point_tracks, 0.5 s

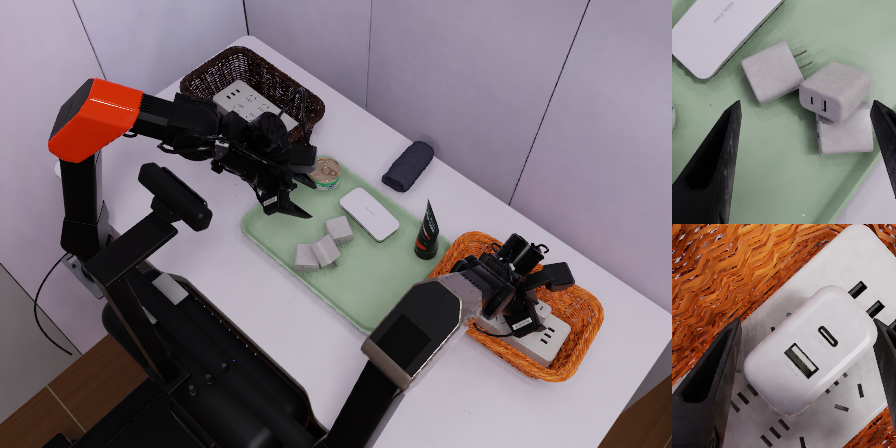R 359 159 1150, 66 34 67, 17 80 -57, 62. L -50 -43 1165, 70 41 59, -11 87 -48, 62. Camera 1115, 0 -55 -84
0: (502.7, 295.0, 1.070)
1: (527.5, 292.7, 1.174)
2: (543.3, 333.0, 1.127)
10: (258.1, 170.0, 1.095)
11: (305.7, 219.7, 1.146)
12: (311.4, 181.3, 1.185)

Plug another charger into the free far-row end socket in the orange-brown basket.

0: (496.5, 283.3, 1.025)
1: (521.3, 276.0, 1.131)
2: (537.6, 319.2, 1.090)
10: (280.8, 169.2, 1.091)
11: (316.0, 220.9, 1.162)
12: (331.1, 181.0, 1.184)
